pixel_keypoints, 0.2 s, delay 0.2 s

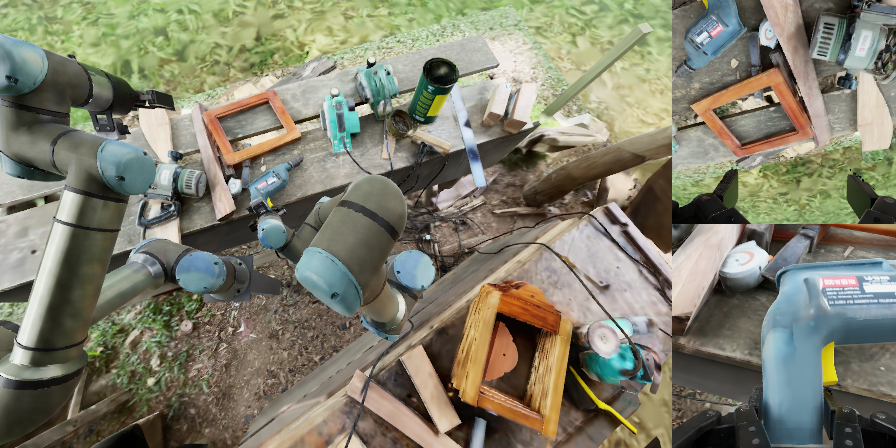R -258 -36 1013, -29 -22 93, 85 -50 14, 48. L -444 -288 660, 0 -24 97, -100 2 0, 87. Camera 989, 0 -28 -96

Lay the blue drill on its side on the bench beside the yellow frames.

R428484474427484485434479479
